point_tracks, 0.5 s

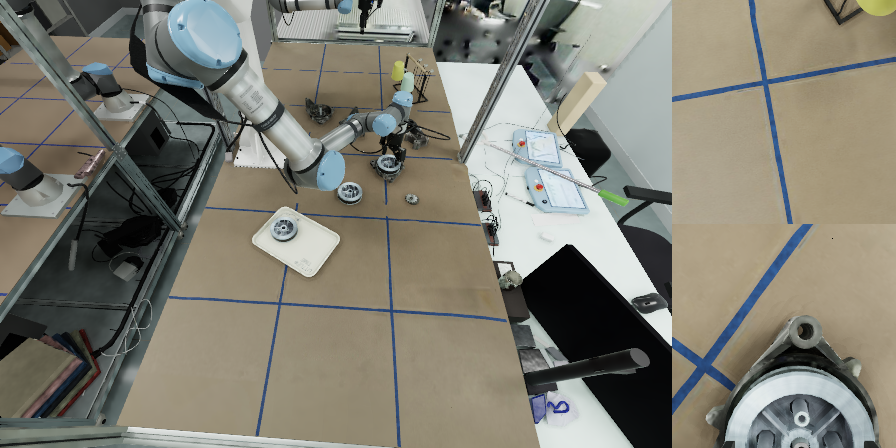R 255 -303 1346, 0 57 82, 54 69 -47, 88. L 162 -1144 1697, 1 56 83, -23 81 -54, 87. Camera 1004, 1 -57 -82
0: (394.6, 138.8, 1.247)
1: (383.0, 152.9, 1.372)
2: (397.6, 166.4, 1.321)
10: (364.8, 7.1, 1.597)
11: (361.7, 35.2, 1.668)
12: (364.8, 27.1, 1.726)

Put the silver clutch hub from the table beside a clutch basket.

0: (397.1, 128.6, 1.203)
1: (384.9, 144.1, 1.327)
2: (400.0, 157.7, 1.276)
